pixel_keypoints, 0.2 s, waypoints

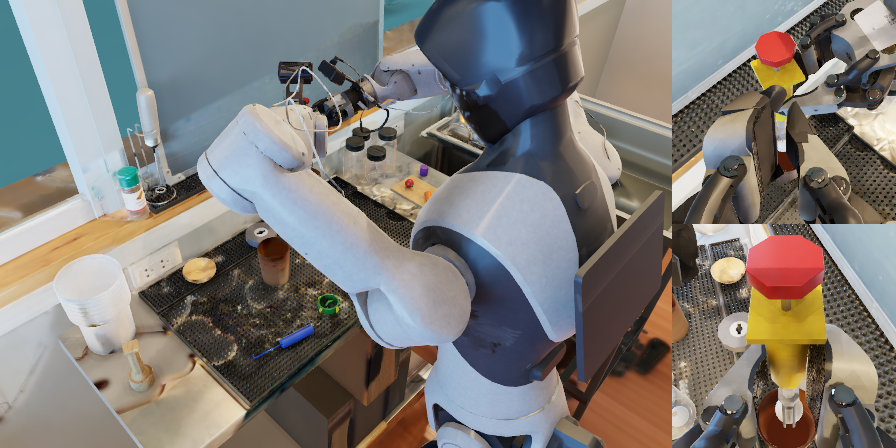R -71 -232 1301, -86 47 -17, -45 -58 68, 22. L -66 -240 1227, -1 -35 94, 100 0 1, 0. Camera 903, 0 -77 -64

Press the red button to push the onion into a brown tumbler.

R514337516472373522469368511 L468352500
